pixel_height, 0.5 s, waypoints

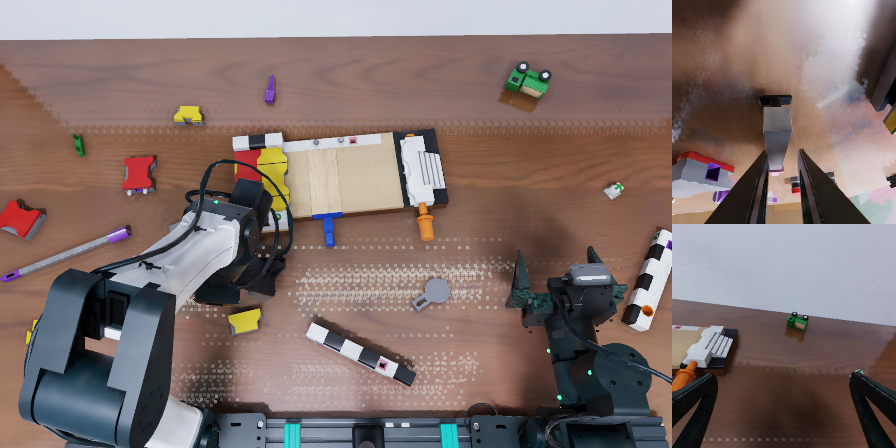R 286 629 188, 2 11 99, 99 -14 0, 91. L -229 771 183, -42 91 -6, 1 -7 -100, 22. Camera 794, -2 93 35, 100 2 0

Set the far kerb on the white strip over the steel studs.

R554257165 L278285121499519445532
